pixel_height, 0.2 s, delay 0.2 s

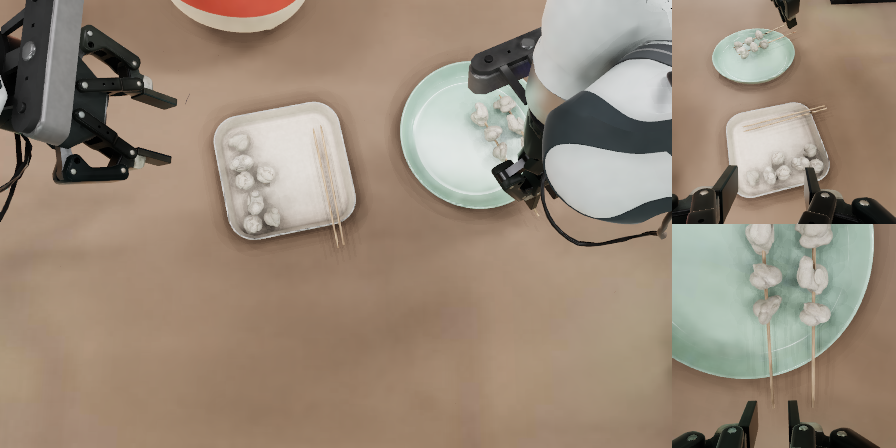R 272 794 189, 13 96 -26, 90 0 43, 25. L -133 682 218, 71 71 -3, -5 0 -100, 52. Camera 858, 5 98 19, 100 -5 0

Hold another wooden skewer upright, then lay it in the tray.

R532211018499500500475 L160130176500500500499
